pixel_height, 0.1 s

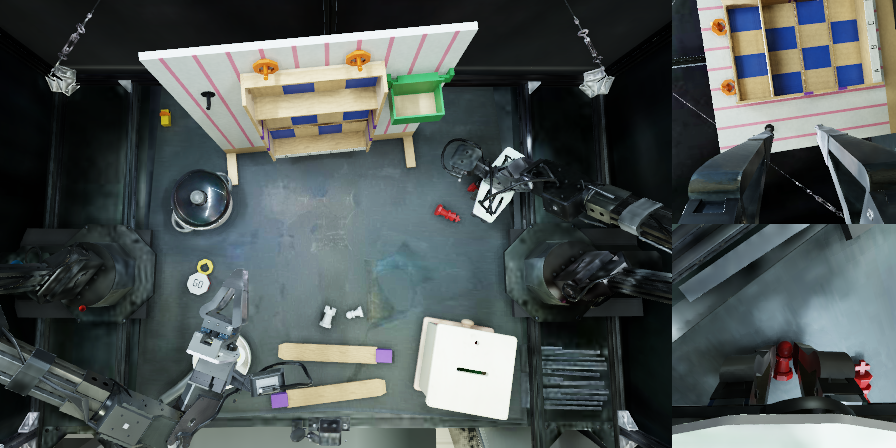R 321 842 159, -10 99 6, -50 0 -86, 14. L -130 576 -16, 37 13 92, -7 99 -11, 30. Camera 855, 1 99 11, 100 -1 0

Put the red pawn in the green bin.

R479194011499500499486 L241277280500500500499
